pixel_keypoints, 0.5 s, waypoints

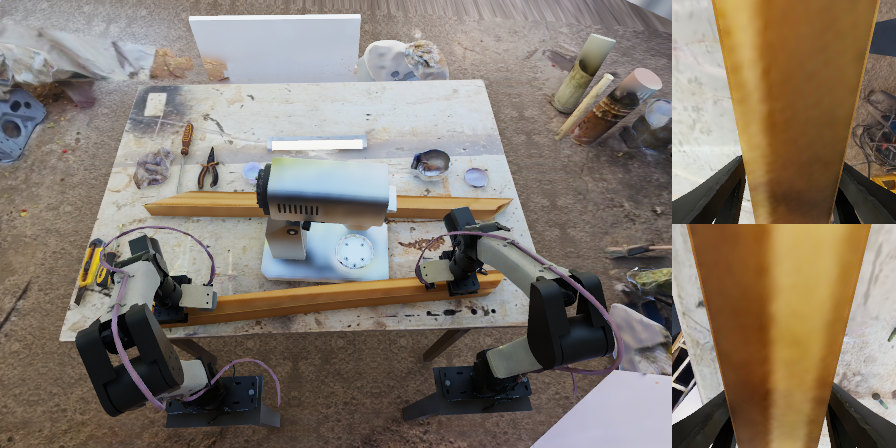R 293 150 968, 1 50 86, -11 -86 50, 53. L -372 207 930, 0 50 86, 10 86 -50, 53. Camera 976, 1 -49 -87

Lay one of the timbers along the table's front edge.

R628562503616599513613582492 L331603504349637515350619493
